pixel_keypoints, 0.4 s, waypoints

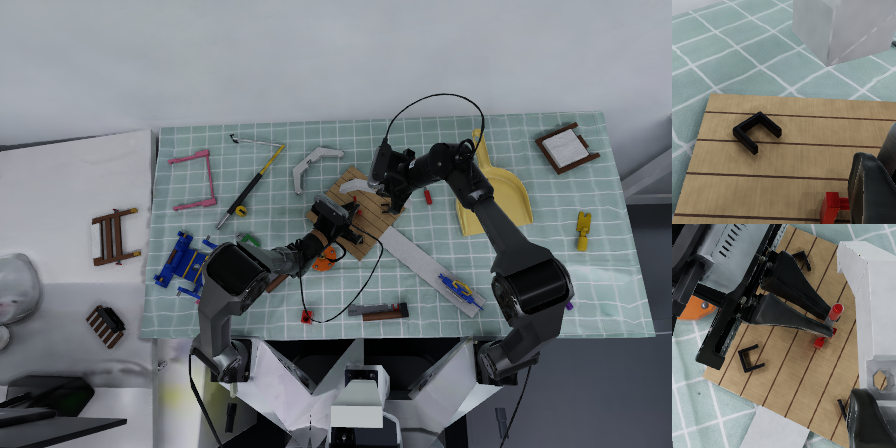R 106 -79 941, -44 17 88, 27 -91 30, 16. L 44 -43 1063, 61 -56 55, 77 59 -25, 7. Camera 1062, -6 -30 -95

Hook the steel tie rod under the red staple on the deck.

R559431523529455523531443518 L488516500521479501514471499
